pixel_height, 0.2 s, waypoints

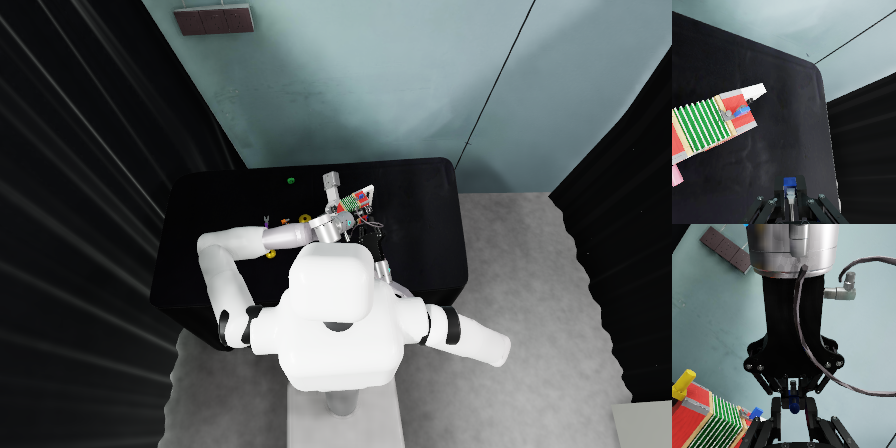R 104 1038 581, -23 -31 92, 77 -64 -3, 22. L 103 1033 623, 52 60 61, 77 -63 -4, 12. Camera 1278, 0 88 48, 100 0 0

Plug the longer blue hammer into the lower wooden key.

R367218245500500500497 L367209245500500500488
